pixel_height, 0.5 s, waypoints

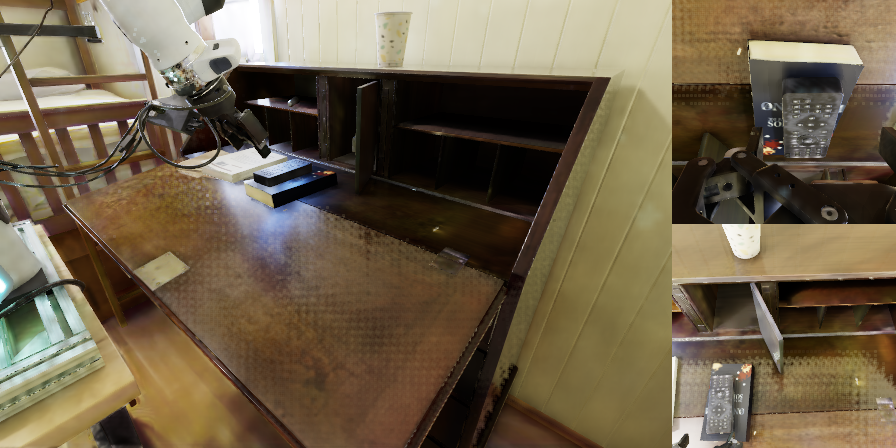R -172 186 669, 36 84 41, -75 0 66, 88. Camera 285, 0 47 88, 100 1 0

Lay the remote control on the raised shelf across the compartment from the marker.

R269172045501496500499
